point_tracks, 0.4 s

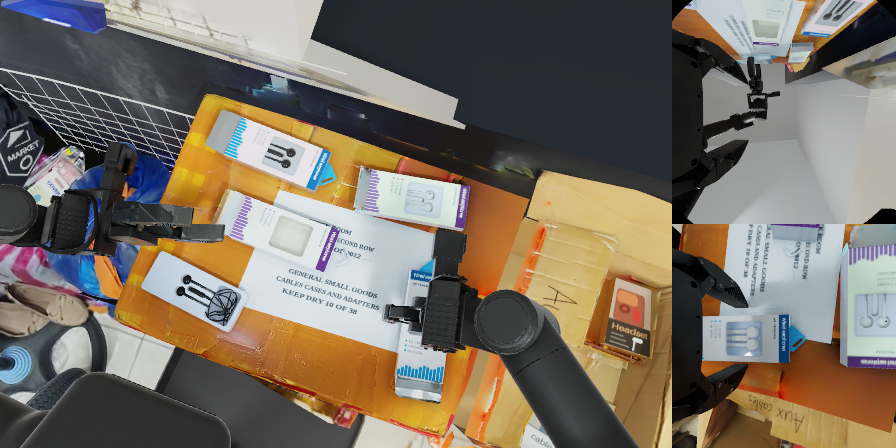R 157 172 981, 0 22 98, 99 17 -4, 101. L -174 2 813, 97 1 -24, -23 -22 -95, 99. Camera 1001, 0 -21 -98
0: (438.3, 319.0, 0.864)
1: (391.9, 316.4, 0.983)
2: (460.5, 328.5, 0.979)
10: (142.3, 224.1, 0.842)
11: (196.6, 215.5, 0.757)
12: (232.7, 233.8, 0.870)

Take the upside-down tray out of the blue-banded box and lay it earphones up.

0: (438.6, 318.6, 0.864)
1: (401.5, 317.7, 0.982)
2: (450.5, 326.5, 0.980)
10: (142.3, 223.9, 0.842)
11: (196.5, 215.4, 0.757)
12: (232.7, 233.8, 0.870)
